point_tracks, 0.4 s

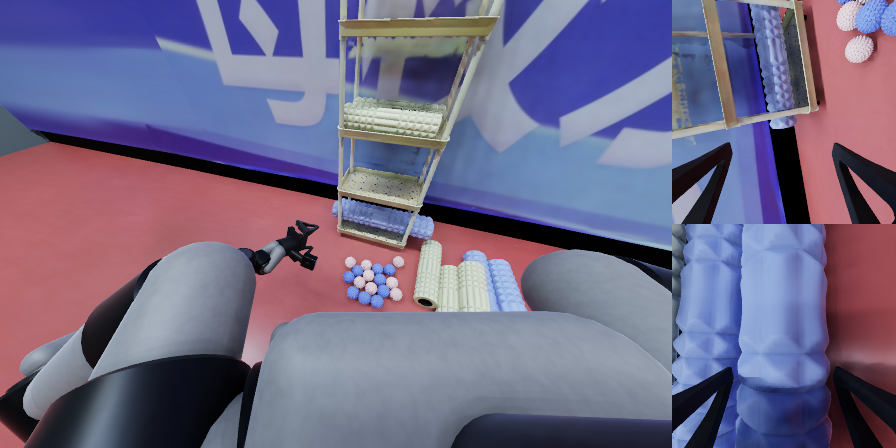R 621 362 611, -19 10 98, 87 49 12, 89. L -82 49 663, 65 -20 73, -27 84 47, 90. Base. Camera 749, 0 -70 -72
0: (581.1, 357.4, 0.494)
1: (514.5, 328.2, 0.604)
2: (539.6, 342.2, 0.617)
10: (283.6, 247.6, 0.575)
11: (309.6, 249.8, 0.689)
12: (316.2, 224.8, 0.637)
base: (0.000, 0.000, 0.000)

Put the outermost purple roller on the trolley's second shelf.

0: (570.8, 355.0, 0.512)
1: (507.9, 327.1, 0.623)
2: (532.7, 341.1, 0.635)
10: (283.6, 247.6, 0.575)
11: (309.6, 249.8, 0.689)
12: (316.3, 224.7, 0.637)
